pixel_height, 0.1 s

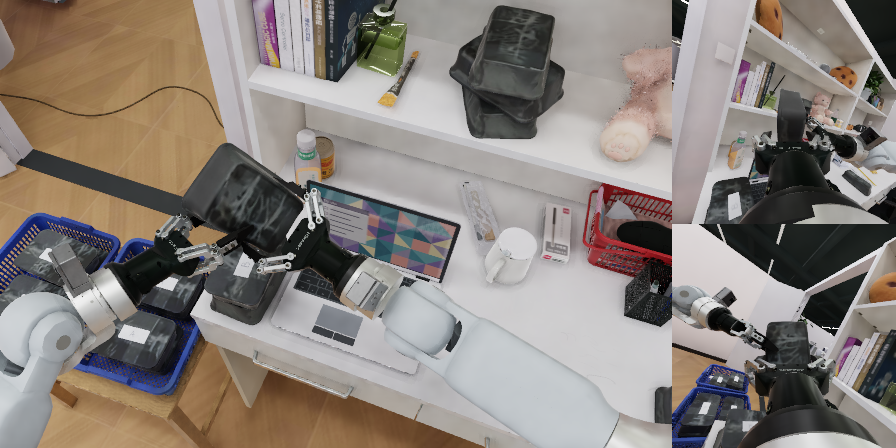R -123 631 467, -79 -8 61, 57 -46 68, 100. L -149 638 454, 77 2 64, 61 -32 -72, 82. Camera 1003, 0 82 57, 100 0 0

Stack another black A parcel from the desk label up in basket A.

R253206372500500500459 L237214367501500499460
